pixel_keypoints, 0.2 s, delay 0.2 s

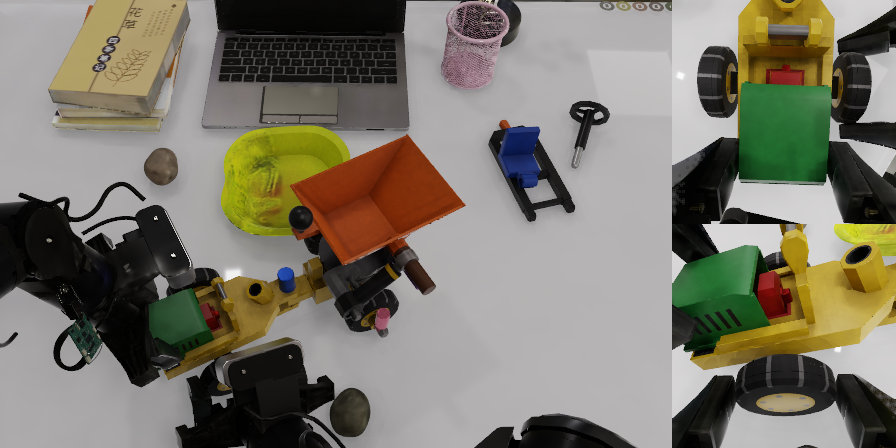R -110 164 726, -50 -32 80, 87 -20 46, 64. L -185 106 700, 27 43 86, 44 74 -51, 54. Camera 726, 0 -56 -83

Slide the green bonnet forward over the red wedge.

R447827500363746502430714498 L259586505331670519322631489
